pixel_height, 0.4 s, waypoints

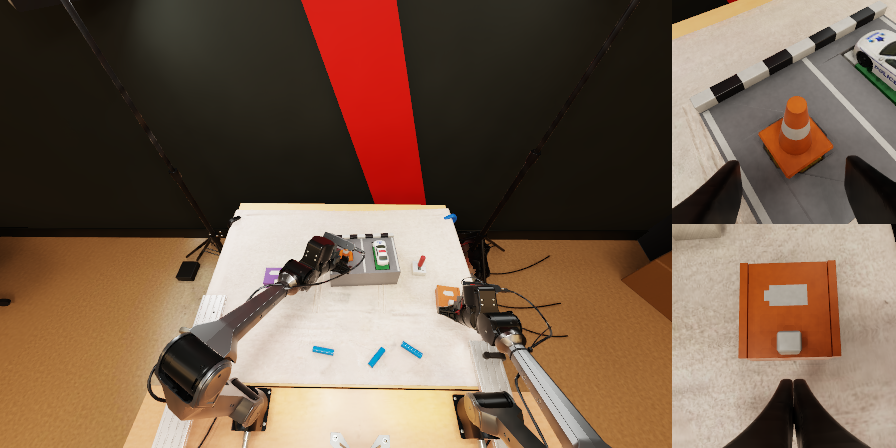R 342 795 308, 8 87 48, 99 0 -15, 0. L -14 724 463, 37 67 65, 87 1 -50, 55. Camera 876, -2 77 63, 100 3 0

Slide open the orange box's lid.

R457310081500500500500 L341253153502502498499
